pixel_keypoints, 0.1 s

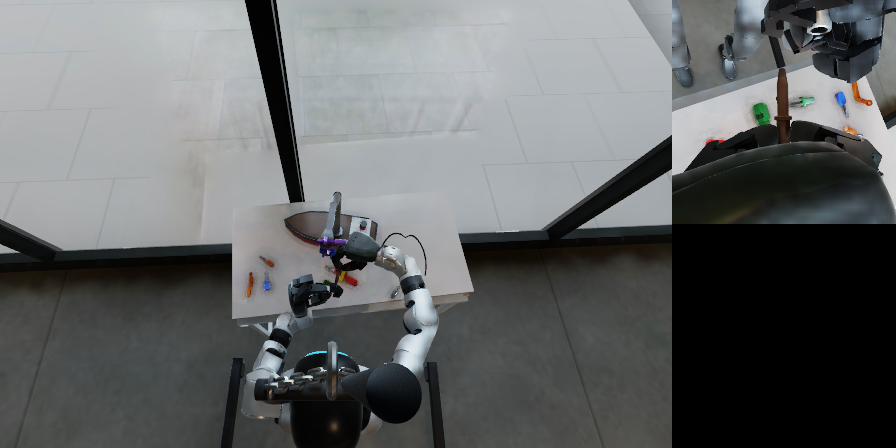R 14 119 966, -51 66 55, -86 -45 -26, 10, tips -28 78 129, -22 88 127, -57 44 58. L -25 176 898, 90 -31 -31, -43 -53 -73, 18, tips 22 65 120, 22 86 124, 50 34 46. Camera 1100, 1 -42 -91

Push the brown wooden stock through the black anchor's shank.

R526521484503562482498558484t500500500 L453616501490598509494603494i500500500
